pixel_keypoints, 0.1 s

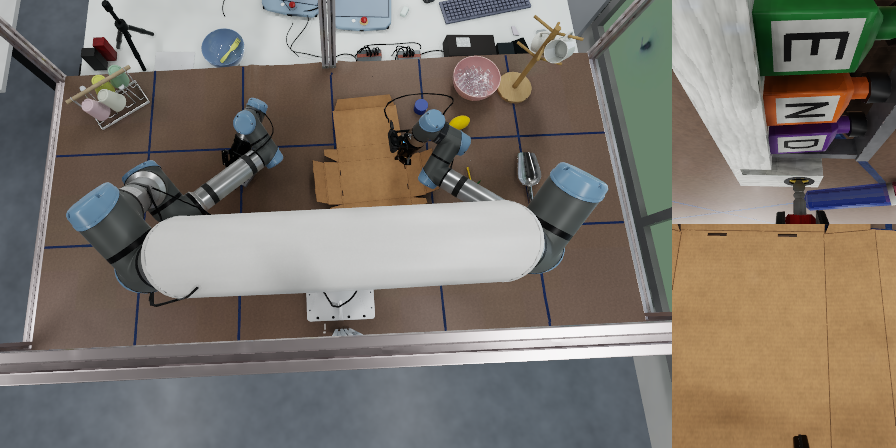R 251 -270 1657, -25 26 93, -11 -97 24, 0. L -425 -194 1642, -43 80 42, 85 52 -11, 25. Camera 1628, -1 -23 -97

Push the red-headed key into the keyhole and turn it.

R574382500 L405390502398431502394427501
